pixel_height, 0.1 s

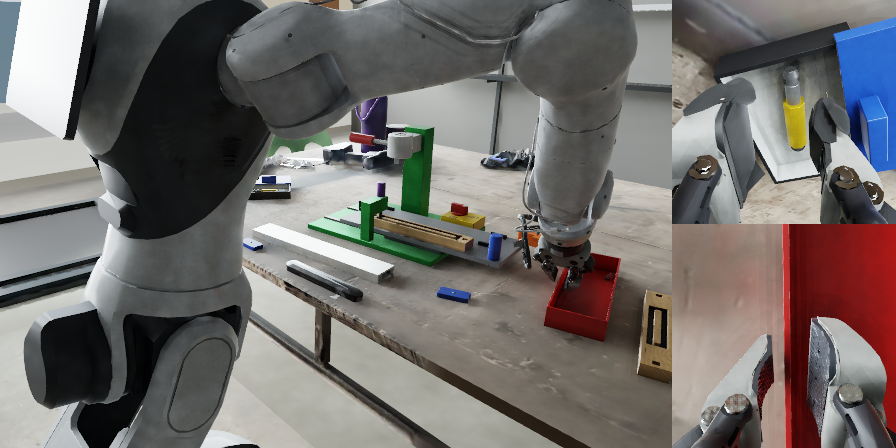R 406 410 801, 30 82 49, 85 0 -53, 18. L -242 382 1386, -2 100 2, 15 -2 99, 26. Camera 445, 0 36 93, 100 0 0

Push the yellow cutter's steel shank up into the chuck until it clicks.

R562278035500500500501 L252176062498493499499
